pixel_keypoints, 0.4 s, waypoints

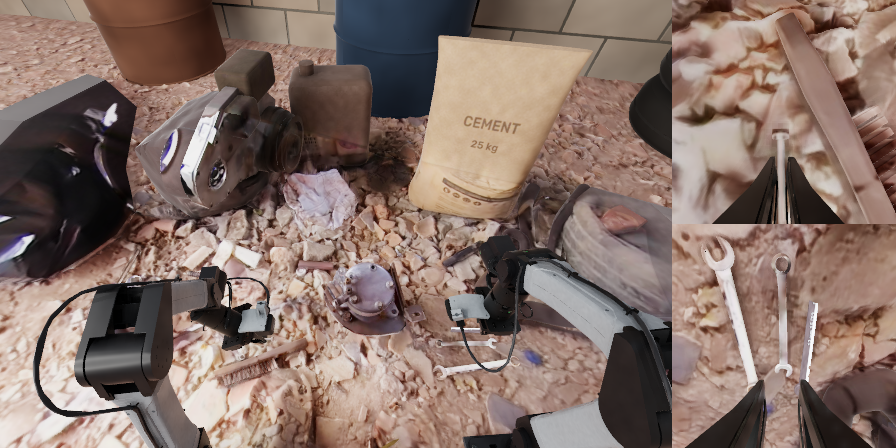R 335 232 760, 0 66 75, -2 -75 66, 25. L -187 286 840, 57 55 62, -1 75 -66, 9. Camera 850, -2 -64 -77

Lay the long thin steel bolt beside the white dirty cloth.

R666614500649668497643636503 L415547531447579546446569537
